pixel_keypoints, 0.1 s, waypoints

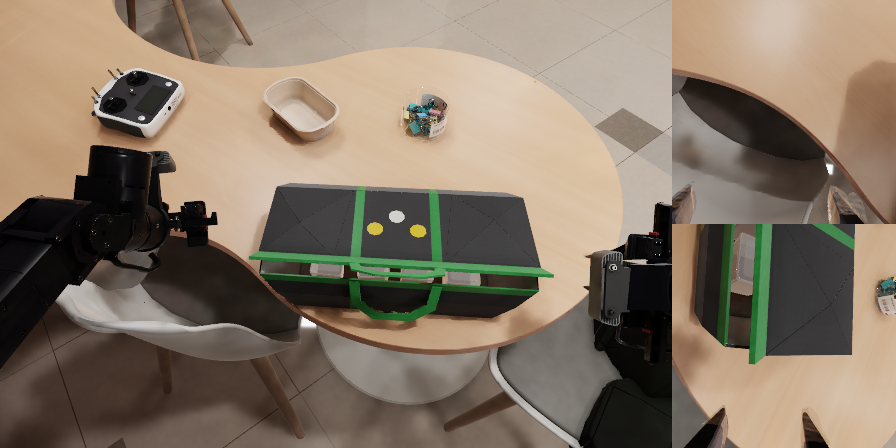R 327 61 560, -40 -5 92, 6 -100 -2, 34. L -244 6 668, -1 0 100, 100 -9 1, 65. Camera 704, -4 -57 -82

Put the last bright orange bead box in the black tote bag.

R869604492763610491765550492 L302507500367502500307509500
